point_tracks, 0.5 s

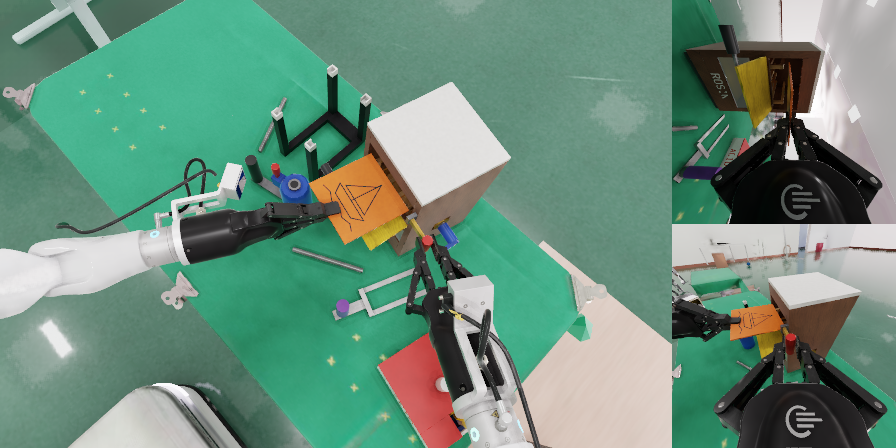R 137 32 678, -15 -75 64, 99 -15 6, 17. L -6 -23 722, 97 -21 11, 3 -36 -93, 3. Camera 895, 0 -34 -94
0: (451.7, 314.5, 0.600)
1: (414.4, 246.8, 0.677)
2: (438.4, 243.0, 0.679)
10: (258.8, 225.5, 0.708)
11: (332.6, 206.6, 0.711)
12: (332.3, 212.2, 0.733)

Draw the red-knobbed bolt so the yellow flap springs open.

0: (451.6, 314.6, 0.601)
1: (419.9, 245.9, 0.677)
2: (432.8, 243.8, 0.678)
10: (299.1, 204.8, 0.722)
11: (371.3, 187.1, 0.726)
12: (370.1, 192.3, 0.744)
